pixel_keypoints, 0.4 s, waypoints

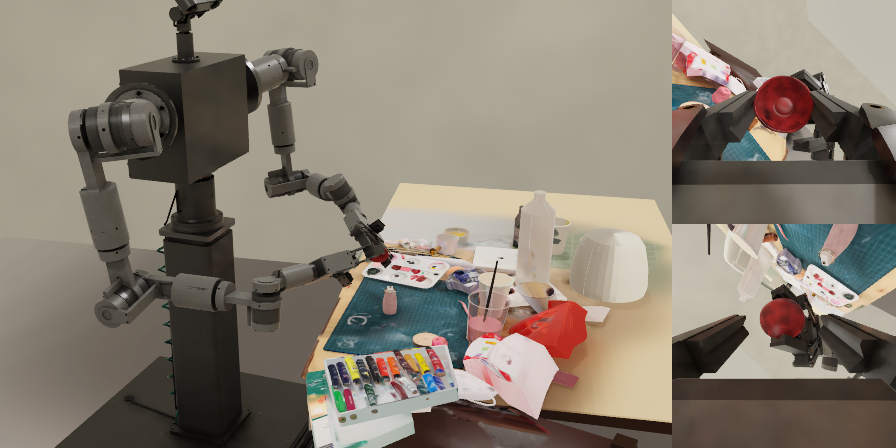R 78 76 1869, 64 -14 75, -67 36 64, 74. L 98 73 1888, 17 36 -92, -70 -61 -37, 54. Camera 911, 0 -94 -34

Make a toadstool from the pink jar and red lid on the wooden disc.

R509556514555533513528553513 L530517500531532501550558500
